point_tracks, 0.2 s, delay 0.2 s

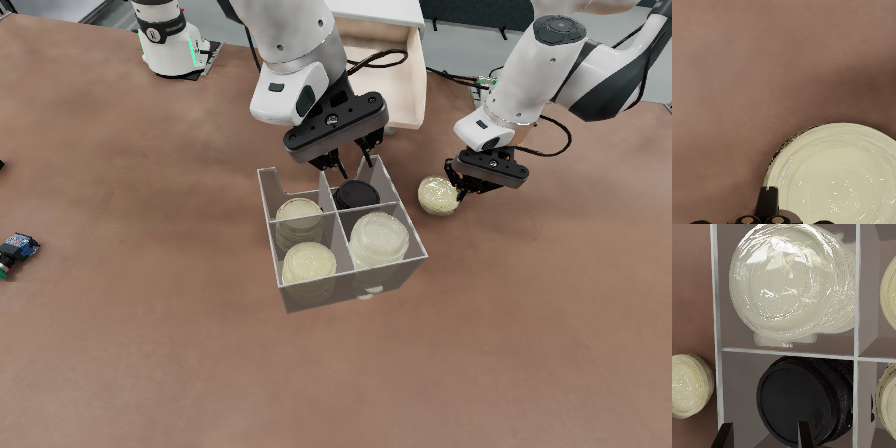R 32 -97 530, 34 48 81, -90 40 14, 41. L 281 -63 724, -9 59 80, -94 -31 12, 1. Camera 567, 9 -58 -81
0: (329.9, 109.6, 0.433)
1: (372.7, 157.4, 0.526)
2: (338.8, 173.3, 0.535)
10: (485.1, 155.2, 0.628)
11: (456.0, 194.5, 0.726)
12: (465.3, 197.3, 0.723)

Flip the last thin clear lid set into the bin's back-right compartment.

0: (365.8, 48.7, 0.387)
1: (442.4, 93.9, 0.441)
2: (391.2, 130.1, 0.482)
10: (504.1, 127.8, 0.574)
11: (468.8, 173.5, 0.672)
12: (478.3, 176.4, 0.670)
